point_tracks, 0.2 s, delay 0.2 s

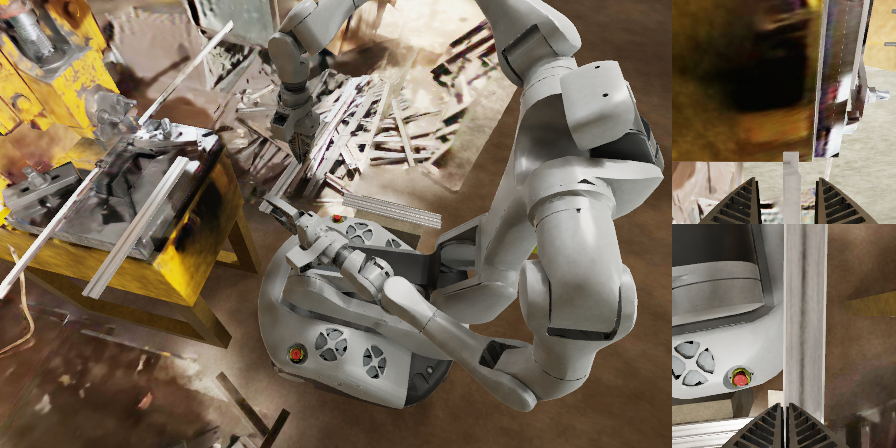R -96 -183 1015, 0 56 83, -91 -34 23, 2. L -173 -52 944, -76 -54 36, 1 -57 -82, 40. Camera 656, 0 -57 -82
0: (298.8, 126.3, 0.915)
1: (305.8, 160.7, 1.012)
2: (298.9, 158.4, 1.017)
10: (303.5, 229.0, 0.900)
11: (268.8, 197.3, 0.919)
12: (272.1, 211.2, 0.968)

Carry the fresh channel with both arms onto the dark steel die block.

0: (298.8, 126.2, 0.916)
1: (305.4, 160.6, 1.012)
2: (299.2, 158.5, 1.017)
10: (301.6, 227.3, 0.902)
11: (268.1, 200.6, 0.937)
12: (269.2, 205.2, 0.953)
